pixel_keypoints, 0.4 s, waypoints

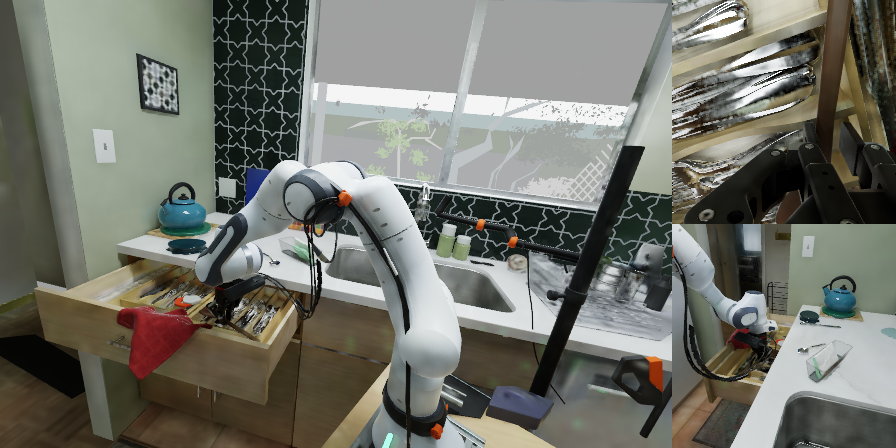R -384 329 928, -16 94 31, -53 18 -83, 24. Camera 484, 11 -96 -27

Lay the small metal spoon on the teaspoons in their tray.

R393587499399626505385636494
